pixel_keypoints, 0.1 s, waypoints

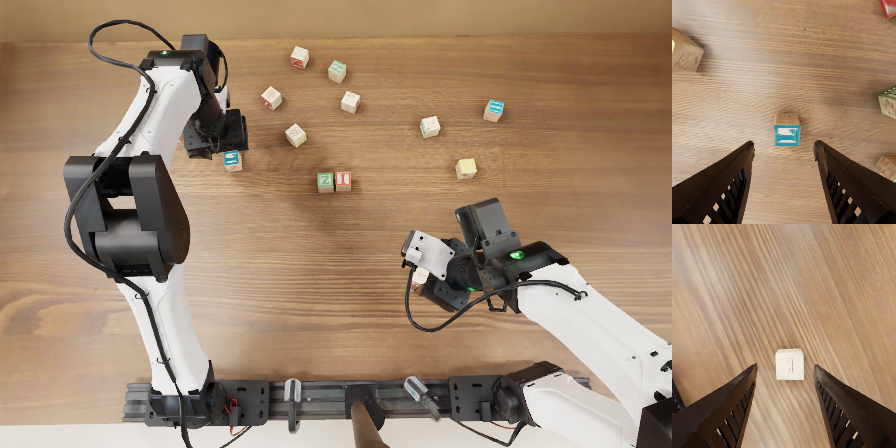R 161 95 745, -38 18 91, 41 -84 34, 57. L -214 -142 814, 1 28 96, 99 -16 4, 57. Camera 786, -1 -31 -95

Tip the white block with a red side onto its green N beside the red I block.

R630547493580598488599542499 L372344500411386500369396500
